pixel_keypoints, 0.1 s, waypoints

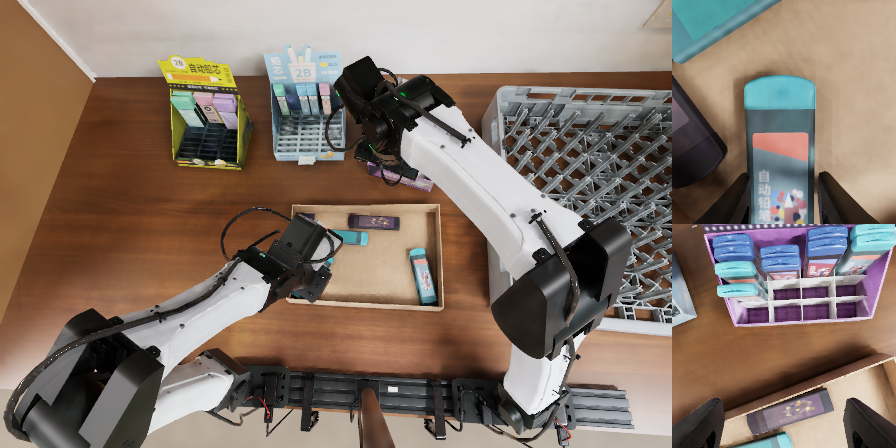R 101 -123 650, 18 -3 98, 91 38 -15, 60. L -45 100 752, 25 12 96, 80 53 -27, 30. Camera 750, -7 -37 -93

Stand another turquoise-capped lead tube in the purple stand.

R606381438559406440602443455 L464561416496559430480542426
